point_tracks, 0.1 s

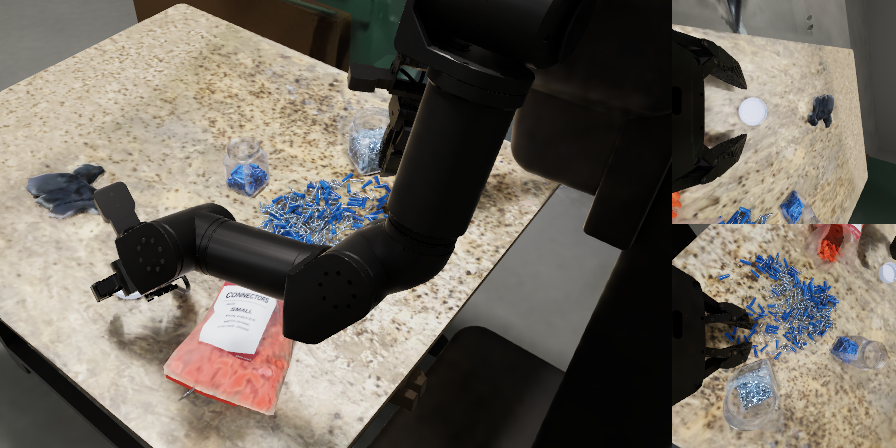R 94 -108 1270, -26 69 68, -3 -71 71, 27. L -346 92 1113, -37 17 91, 82 -40 41, 85. Camera 898, 0 -71 -71
0: (404.2, 120.2, 1.189)
1: (385.1, 176.9, 1.253)
2: (383.2, 161.6, 1.286)
10: (141.5, 270.4, 1.004)
11: (162.9, 264.3, 1.135)
12: (104.9, 291.1, 1.092)

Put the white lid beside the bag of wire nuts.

0: (403.3, 123.5, 1.194)
1: (385.0, 179.6, 1.260)
2: (382.8, 164.0, 1.292)
10: (142.1, 271.7, 1.004)
11: (163.6, 265.6, 1.135)
12: (105.5, 292.5, 1.092)
